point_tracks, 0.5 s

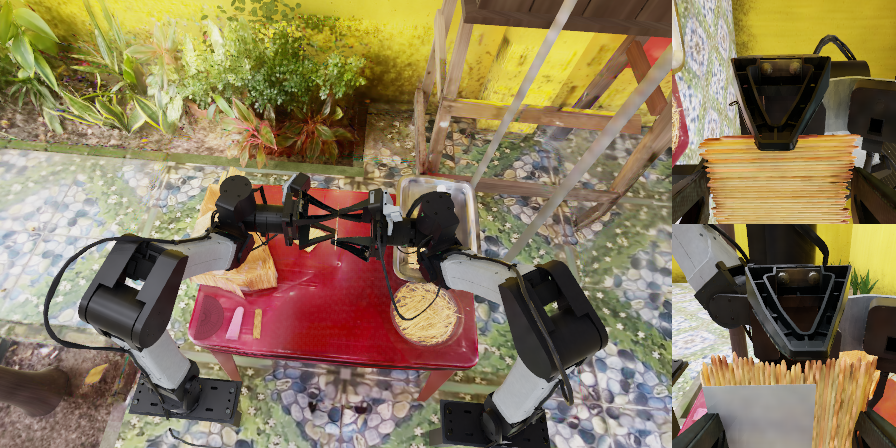R 7 7 798, -100 -7 3, 7 -85 52, 61. L -10 -1 803, 100 7 -1, 3 -52 -86, 71. Camera 919, 2 -50 -86
0: (401.5, 231.9, 0.795)
1: (338.0, 246.0, 0.778)
2: (340.9, 210.0, 0.819)
10: (269.4, 218.9, 0.805)
11: (331.1, 210.8, 0.765)
12: (330.4, 234.9, 0.842)

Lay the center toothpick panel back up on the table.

0: (402.0, 232.1, 0.795)
1: (338.7, 245.8, 0.778)
2: (341.1, 211.6, 0.818)
10: (269.3, 219.3, 0.806)
11: (331.0, 208.5, 0.759)
12: (330.2, 236.7, 0.850)
